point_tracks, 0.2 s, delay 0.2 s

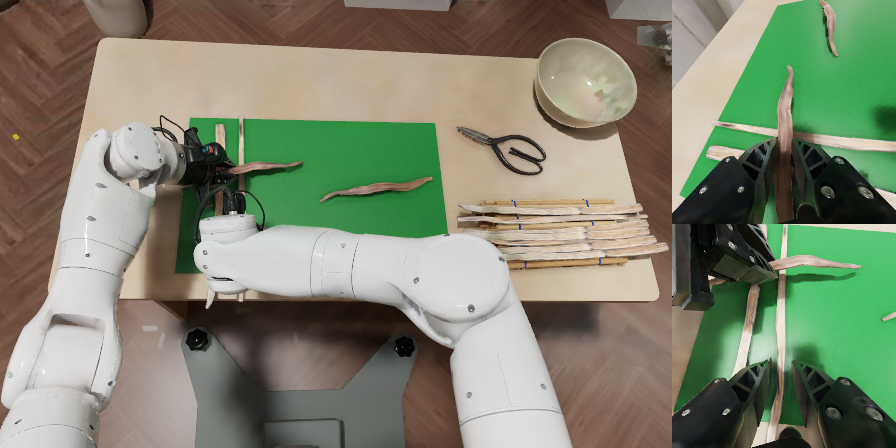R -178 21 910, -13 -8 99, 99 -10 12, 25. L -213 -105 942, 45 0 89, 25 96 -12, 15. Camera 890, 8 -36 -93
0: (239.1, 242.2, 0.791)
1: (232.1, 236.2, 0.907)
2: (255.7, 233.9, 0.912)
10: (185.3, 165.0, 0.835)
11: (231.4, 179.8, 0.940)
12: (227.6, 163.1, 0.944)

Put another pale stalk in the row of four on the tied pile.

0: (239.1, 243.5, 0.794)
1: (238.4, 236.7, 0.911)
2: (248.8, 235.7, 0.914)
10: (185.4, 165.1, 0.835)
11: (230.7, 176.2, 0.941)
12: (228.5, 166.8, 0.944)
